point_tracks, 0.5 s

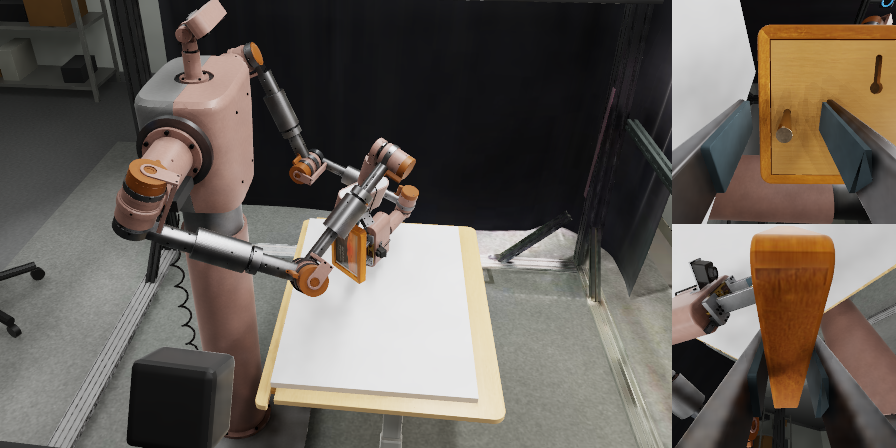R 37 10 1592, -20 62 76, -76 39 -52, 21. L 56 105 1698, -53 50 -69, -1 -81 -58, 45. Camera 1164, 0 -83 -56
0: (360.7, 197.9, 1.501)
1: (355.7, 224.6, 1.603)
2: (344.2, 230.7, 1.582)
10: (376.6, 239.2, 1.781)
11: (356.0, 252.4, 1.679)
12: (355.9, 270.3, 1.717)

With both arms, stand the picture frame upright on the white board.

0: (381.2, 213.5, 1.464)
1: (373.7, 242.2, 1.559)
2: (366.3, 242.6, 1.554)
10: (374.8, 234.8, 1.795)
11: (355.1, 240.9, 1.683)
12: (353.9, 268.7, 1.737)
